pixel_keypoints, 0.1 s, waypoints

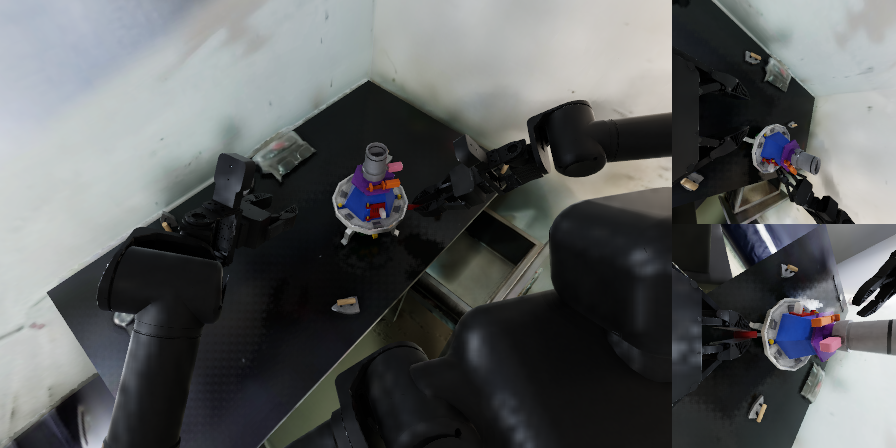R 195 -40 856, -72 37 58, 0 -84 53, 13. L -110 -34 726, 38 -27 88, 88 39 -26, 50. Camera 767, 1 -56 -83

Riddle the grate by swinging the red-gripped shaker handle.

R631442500583479506583468498 L408499501461486499429464501
